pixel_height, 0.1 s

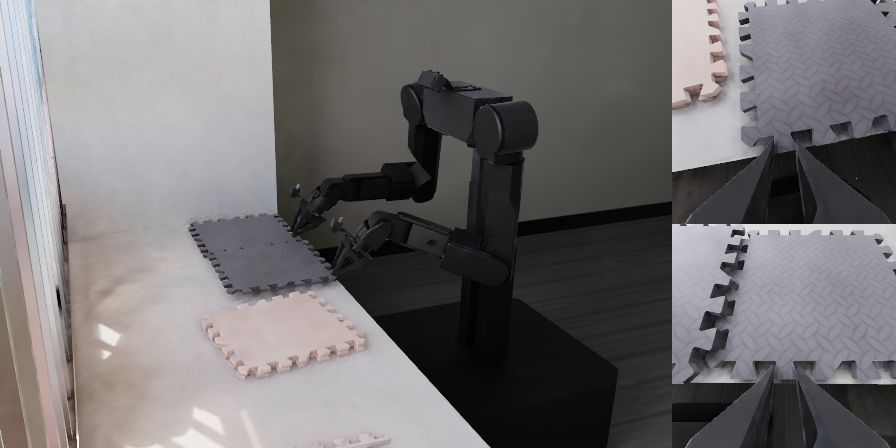R -125 781 2076, -66 71 -25, -35 0 94, 25. L 1 773 1765, -70 70 -14, -19 0 98, 24. Base. Camera 801, 0 34 94, 100 0 0

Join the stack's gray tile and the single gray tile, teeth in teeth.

R296231019500500500475 L337270025500500498476
